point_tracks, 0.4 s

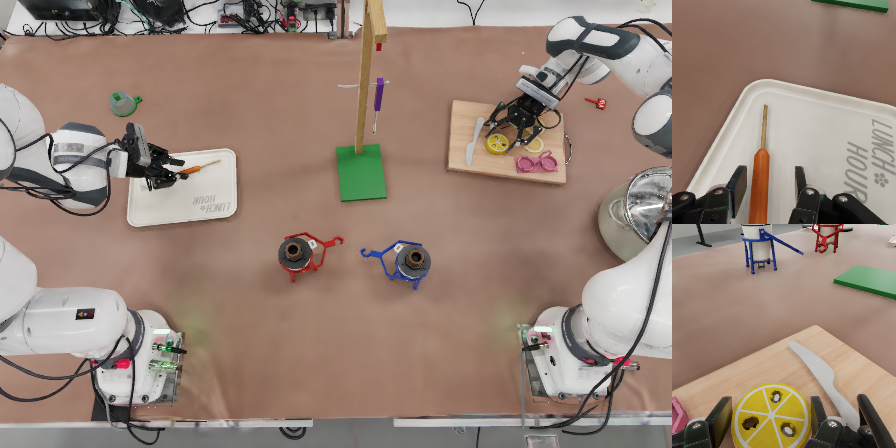R 469 -235 1160, -58 76 29, -72 -65 26, 65. L -436 -152 1130, 67 1 74, 38 86 -35, 40. Camera 1045, -1 -36 -93
0: (527.3, 108.4, 1.126)
1: (509.7, 152.0, 1.149)
2: (485.7, 134.6, 1.171)
10: (137.7, 165.1, 1.040)
11: (184.3, 178.9, 1.119)
12: (179.2, 161.8, 1.140)

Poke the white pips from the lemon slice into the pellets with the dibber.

0: (527.2, 108.3, 1.126)
1: (503.8, 147.8, 1.154)
2: (491.2, 138.7, 1.166)
10: (146.4, 164.7, 1.069)
11: (191.1, 177.7, 1.149)
12: (185.8, 160.8, 1.169)
